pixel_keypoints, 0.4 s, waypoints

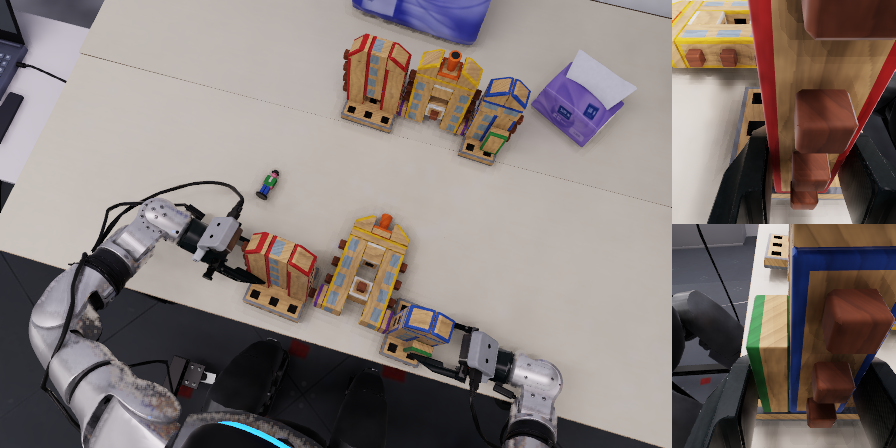R 132 178 792, -91 -24 34, 35 -89 29, 47. L -114 72 805, 84 47 27, -35 85 -40, 31. Camera 857, 0 -29 -96

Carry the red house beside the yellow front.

R664710501583683508588662492 L360517500427579508432562493
